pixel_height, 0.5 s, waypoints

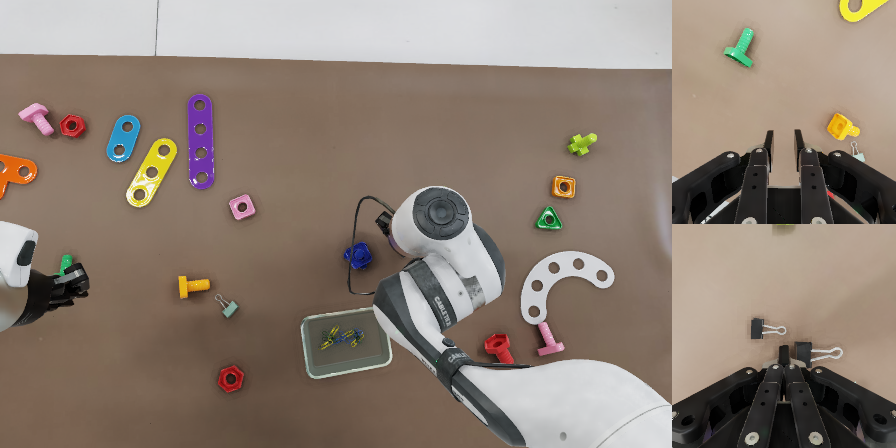R 150 869 96, 1 100 0, 74 -1 -68, 0. L -390 697 -7, 0 100 0, 85 0 52, 22. Camera 883, 3 99 15, 100 -3 0

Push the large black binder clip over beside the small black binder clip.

R400246016500504502500 L073295187500500500499
